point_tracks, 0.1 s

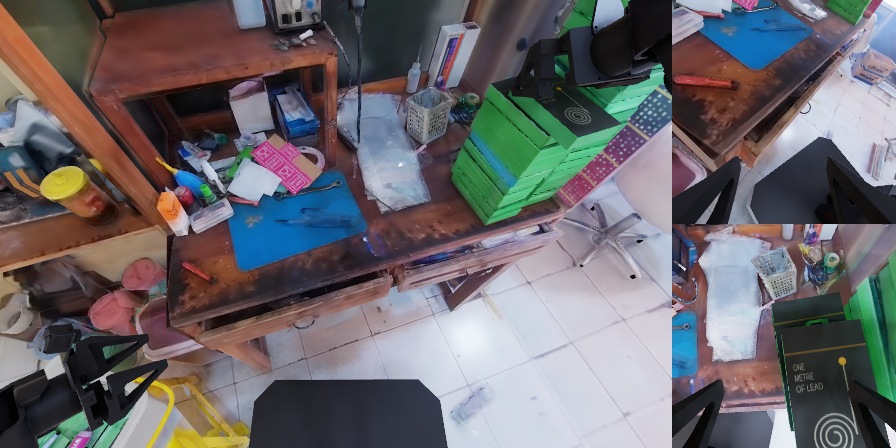R 316 -207 441, -11 -4 99, 98 -18 10, 99. L -290 201 463, 64 -24 73, 76 32 -56, 68. Base. Camera 581, -1 -53 -85
0: (640.6, 36.5, 0.322)
1: (512.5, 89.0, 0.436)
2: (585.9, 78.5, 0.447)
10: (44.5, 406.3, 0.376)
11: (161.4, 370.5, 0.439)
12: (138.2, 338.2, 0.488)
base: (0.000, 0.000, 0.000)

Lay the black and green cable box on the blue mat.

0: (683.8, 69.9, 0.299)
1: (535.8, 109.1, 0.411)
2: (612.9, 97.6, 0.423)
10: (44.5, 406.2, 0.376)
11: (161.6, 370.7, 0.438)
12: (138.0, 337.9, 0.489)
